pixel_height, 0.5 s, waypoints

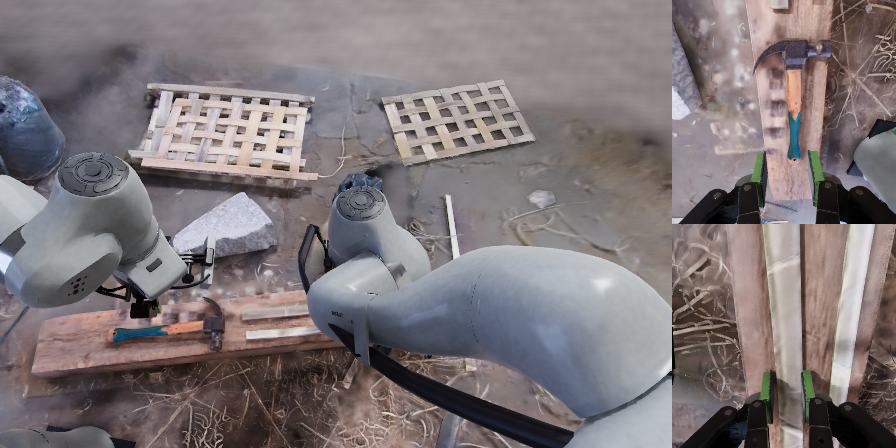R 29 886 295, -1 100 -8, 14 -8 -99, 28. L -310 751 256, -13 99 -7, 10 -6 -99, 39. Camera 950, 0 88 47, 100 0 0

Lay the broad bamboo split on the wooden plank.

R352299066502503498472 L155297198500500500501
